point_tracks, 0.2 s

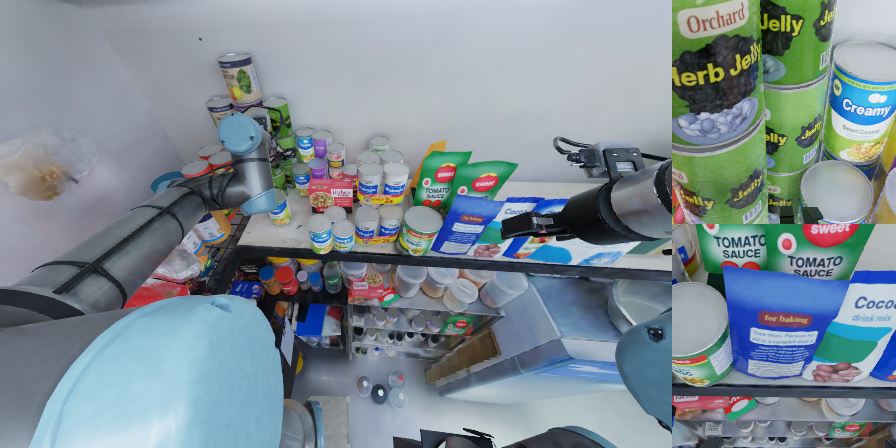R 361 21 410, 11 24 97, 99 2 -12, 88. L -185 -213 719, 0 -13 99, 100 -7 -1, 7. Camera 596, -5 -67 -74
0: (595.9, 218.1, 0.294)
1: (498.2, 234.3, 0.416)
2: (561.3, 235.9, 0.403)
10: (268.5, 152.1, 0.600)
11: (283.7, 158.8, 0.719)
12: (275.6, 159.5, 0.719)

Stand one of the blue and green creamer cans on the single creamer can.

10: (261.6, 176.1, 0.578)
11: (284.7, 178.6, 0.696)
12: (264.0, 179.9, 0.697)
